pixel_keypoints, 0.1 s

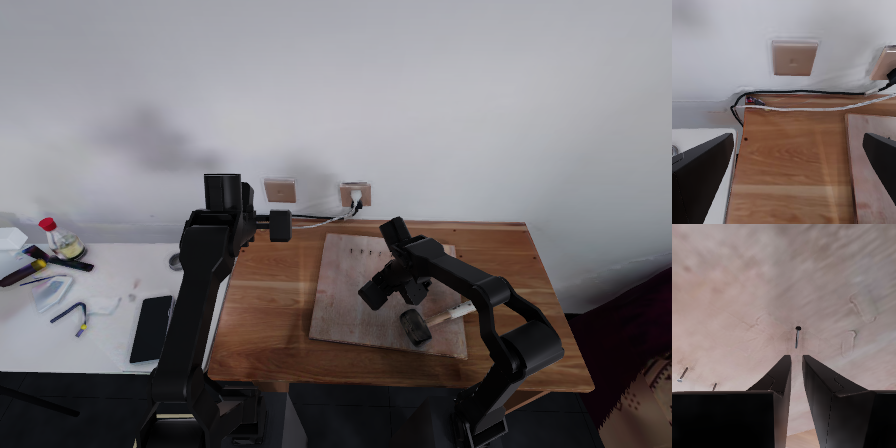R 120 154 888, -22 39 89, -71 56 -42, 8. L -180 -9 732, 2 -17 99, 100 1 -1, 86. Camera 838, 0 -63 -77

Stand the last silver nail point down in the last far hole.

R562570506549582507540595503 L401510500442495500393494500
